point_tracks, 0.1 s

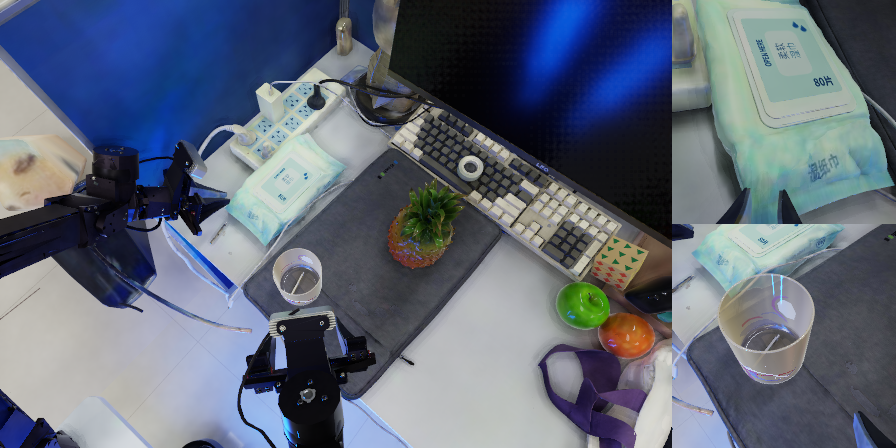R -43 149 614, -14 -53 84, 99 -15 7, 87. L -206 -47 780, 79 -10 61, 51 66 -55, 13. Camera 773, 1 -38 -92
0: (313.5, 402.2, 0.514)
1: (268.4, 334.9, 0.611)
2: (342.5, 322.4, 0.618)
10: (153.0, 202.7, 0.707)
11: (225.7, 204.0, 0.771)
12: (219.1, 192.7, 0.789)

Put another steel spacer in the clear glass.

0: (313.5, 402.0, 0.514)
1: (267.9, 334.9, 0.611)
2: (342.7, 322.2, 0.618)
10: (162.3, 208.1, 0.692)
11: (235.7, 211.3, 0.755)
12: (229.3, 199.1, 0.774)
